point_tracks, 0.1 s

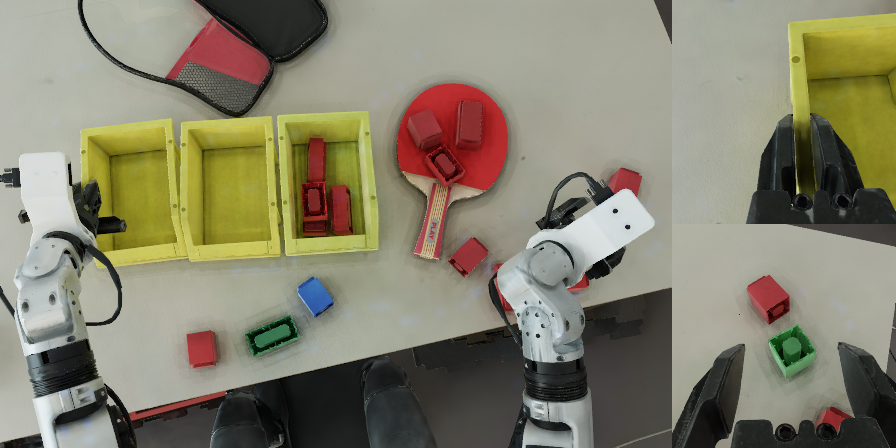R 326 1 784, 71 -34 62, 55 82 -18, 61. L -314 -47 807, -8 -61 79, 100 -10 2, 11. Camera 838, 0 -26 -96
0: (553.0, 261.3, 0.709)
1: (581.0, 198.1, 0.791)
2: (622.3, 252.3, 0.776)
10: (63.1, 248.0, 0.712)
11: (100.0, 185.6, 0.807)
12: (75.2, 188.0, 0.806)

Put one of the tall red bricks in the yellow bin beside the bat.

0: (538.1, 258.1, 0.707)
1: (574.2, 207.9, 0.794)
2: (606.5, 267.6, 0.776)
10: (63.0, 247.9, 0.712)
11: (95.6, 185.8, 0.807)
12: (79.7, 187.3, 0.806)
